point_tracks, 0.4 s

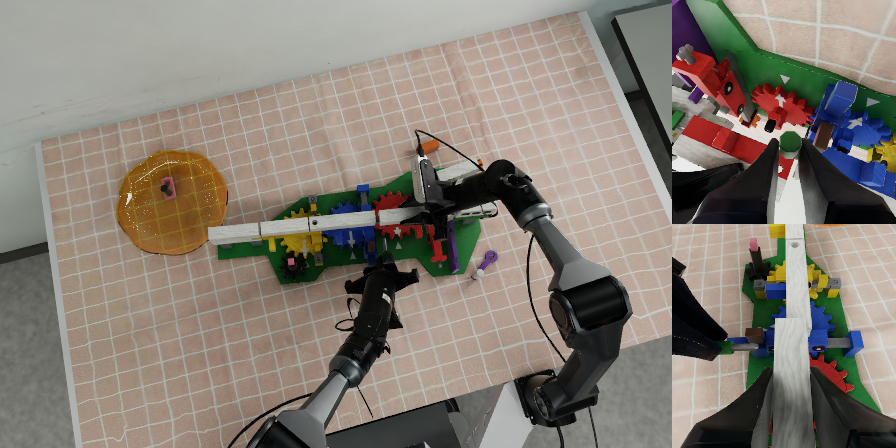R 142 -19 1086, -69 27 67, -11 -96 27, 26. L 101 74 1093, 19 -53 82, -92 20 34, 14. Camera 1180, 0 -26 -97
0: (456.1, 196.7, 1.006)
1: (407.7, 225.4, 1.080)
2: (404.5, 203.7, 1.092)
10: (378.3, 298.6, 0.994)
11: (377.7, 261.9, 1.099)
12: (393.8, 258.9, 1.087)

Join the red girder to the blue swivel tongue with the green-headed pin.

0: (454.7, 192.1, 1.003)
1: (404.6, 214.8, 1.079)
2: (403.3, 205.3, 1.084)
10: (378.3, 298.7, 0.994)
11: (381.0, 261.3, 1.096)
12: (390.4, 259.6, 1.090)
